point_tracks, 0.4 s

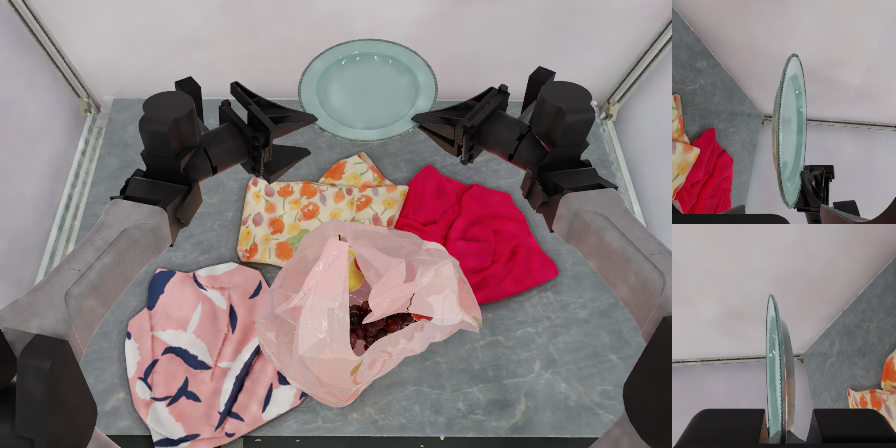R 125 -152 668, -70 -53 49, 18 53 83, 4. L -44 -125 652, 74 -47 48, 18 -55 -82, 67. Camera 801, 0 -43 -90
0: (489.5, 158.3, 0.609)
1: (419.7, 115.7, 0.658)
2: (420.1, 127.3, 0.678)
10: (235.9, 172.1, 0.594)
11: (309.9, 115.5, 0.617)
12: (302.3, 157.7, 0.687)

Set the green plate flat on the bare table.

0: (488.1, 163.4, 0.609)
1: (415.2, 126.0, 0.660)
2: (415.6, 135.9, 0.676)
10: (252.8, 165.3, 0.612)
11: (323.3, 110.1, 0.637)
12: (314.6, 153.5, 0.707)
